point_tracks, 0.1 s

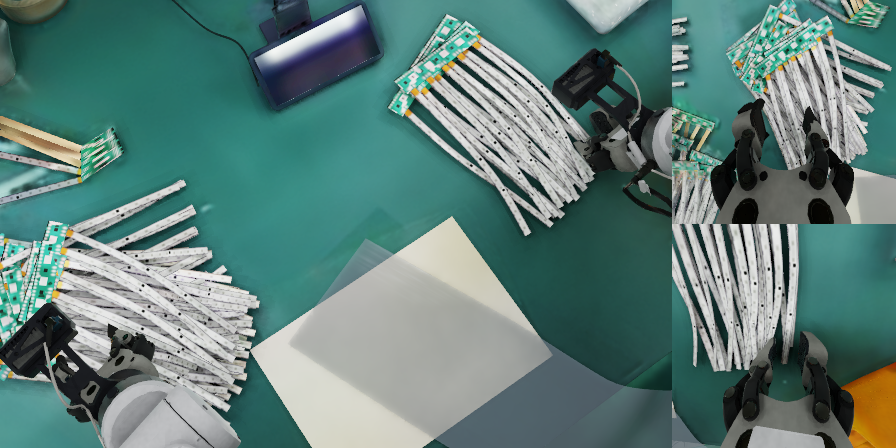R 323 -108 1062, -30 -11 95, 75 -65 16, 30. L -266 144 923, -51 -22 83, 66 -73 21, 50. Camera 1018, 0 -25 -97
0: (652.1, 141.3, 0.949)
1: (576.3, 152.0, 1.059)
2: (603.9, 126.9, 1.066)
10: (128.9, 396.8, 0.824)
11: (117.9, 330.1, 0.931)
12: (72.7, 378.0, 0.916)

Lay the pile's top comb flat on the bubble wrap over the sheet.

0: (656.1, 138.3, 0.938)
1: (577.1, 149.1, 1.047)
2: (607.7, 121.3, 1.056)
10: (125.8, 389.1, 0.828)
11: (114.6, 328.0, 0.937)
12: (72.9, 376.7, 0.922)
